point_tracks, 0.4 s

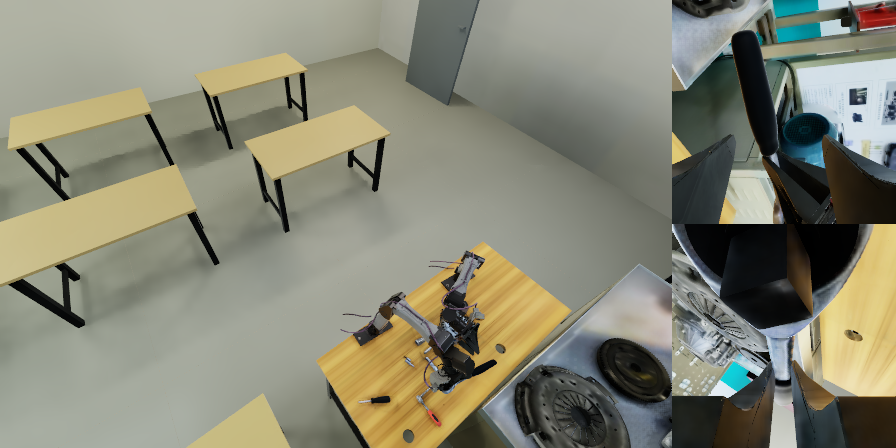R 541 626 1278, 47 79 40, -34 -26 90, 12. L 588 537 1313, 68 63 -38, -8 -45 -89, 65. Camera 1641, 0 -65 -76
0: (458.2, 358.0, 1.230)
1: (470.0, 378.7, 1.264)
2: (464.4, 373.2, 1.293)
10: (451.6, 329.3, 1.358)
11: (478.1, 349.9, 1.275)
12: (471.8, 351.6, 1.350)

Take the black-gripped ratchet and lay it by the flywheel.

0: (459.5, 353.9, 1.219)
1: (472.9, 373.4, 1.254)
2: (469.4, 370.1, 1.272)
10: (449.5, 331.4, 1.348)
11: (477.1, 350.8, 1.266)
12: (470.4, 353.5, 1.339)
